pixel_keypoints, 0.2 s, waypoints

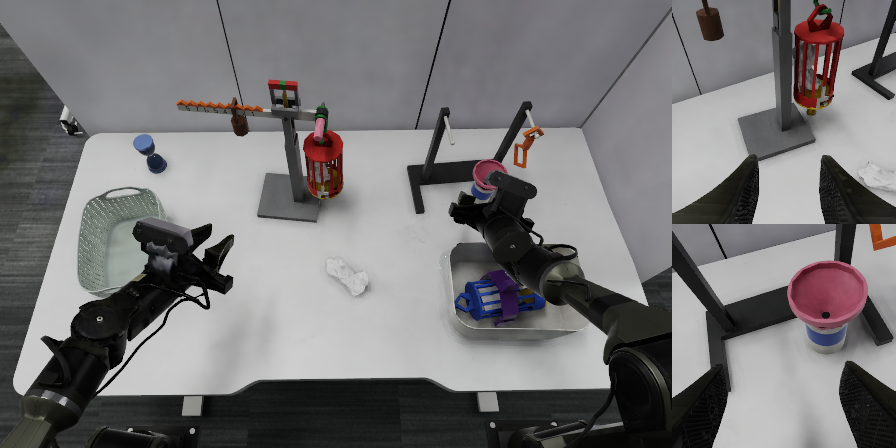R 271 -42 835, 3 -43 90, 98 20 7, 64. L -182 21 681, 41 -48 77, 89 41 -21, 33. Camera 857, 0 -46 -89

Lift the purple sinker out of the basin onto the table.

R684536434628498443668499451 L326588498398532498367508499
